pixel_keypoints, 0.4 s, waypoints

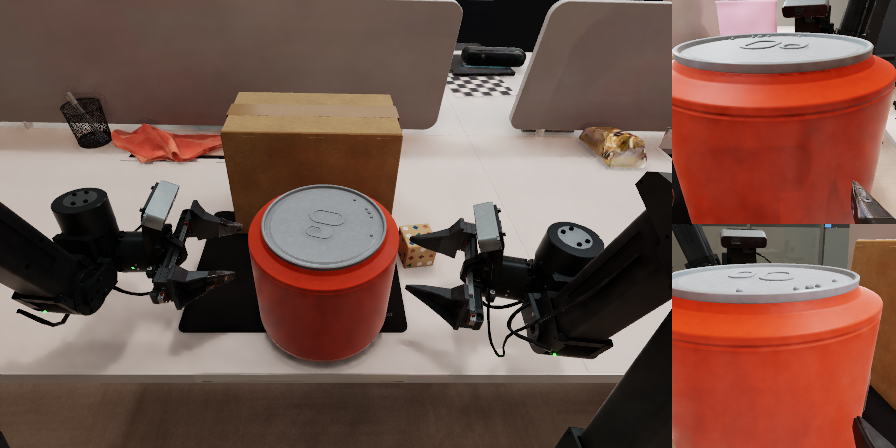R 112 54 548, -98 -15 14, 20 -64 74, 87. L -149 38 555, 100 -1 5, 5 67 -74, 87. Camera 547, 3 -74 -67

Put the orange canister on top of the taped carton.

R652571519564598510566516510 L326539512405582509416501508
